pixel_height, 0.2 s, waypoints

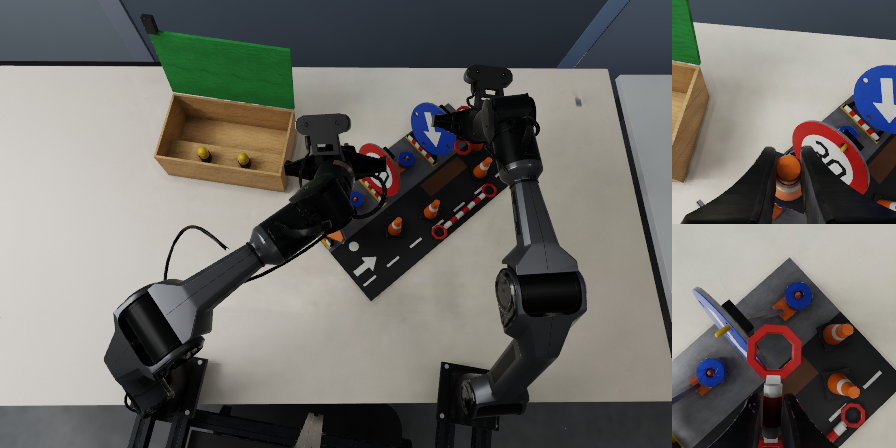R 267 780 446, -1 90 43, 99 6 -9, 10. L 18 706 357, 14 68 72, 99 -17 -3, 15. Camera 970, 1 95 30, 100 -1 0

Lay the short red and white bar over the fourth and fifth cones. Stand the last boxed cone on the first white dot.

R476124180500494498490 L354165260499500499485
